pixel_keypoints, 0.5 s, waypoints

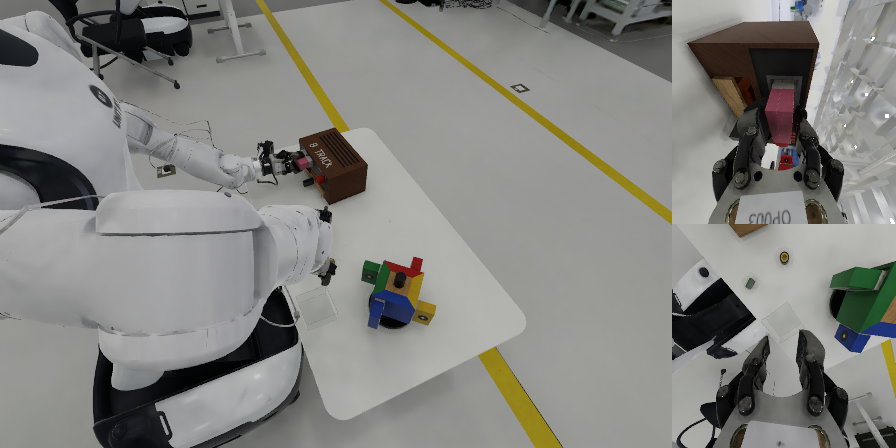R -45 115 773, 7 35 93, 98 16 -13, 38. L -125 -232 1163, 91 -25 32, 9 -65 -75, 28. Camera 865, 0 -62 -78

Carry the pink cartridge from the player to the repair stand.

R474553500471568499492575500 L431414498464400503463411493
